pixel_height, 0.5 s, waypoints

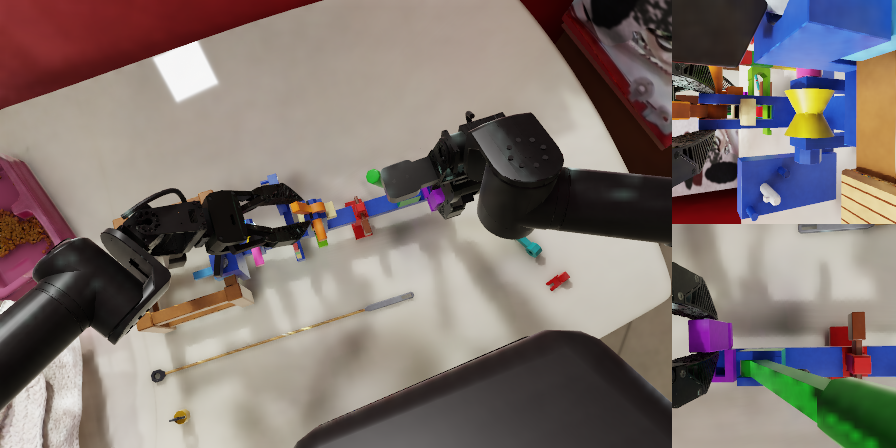R 185 848 259, 0 100 0, -32 0 95, 27. L -52 772 214, 82 51 26, -31 0 95, 34. Camera 942, 0 97 24, 100 0 0

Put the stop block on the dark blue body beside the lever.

R438193094500500500473 L304212170500500500466
